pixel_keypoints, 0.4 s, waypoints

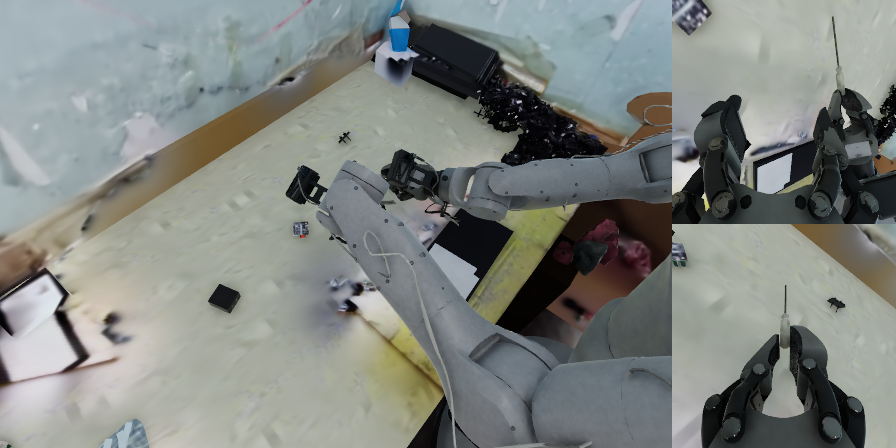R 112 -109 895, -80 -18 58, 32 -94 15, 10. L 33 -38 811, 4 -1 100, 50 -87 -3, 69. Camera 754, 0 -58 -81

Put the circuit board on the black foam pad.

R573379519532393539535385542 L486478554500471554464508535
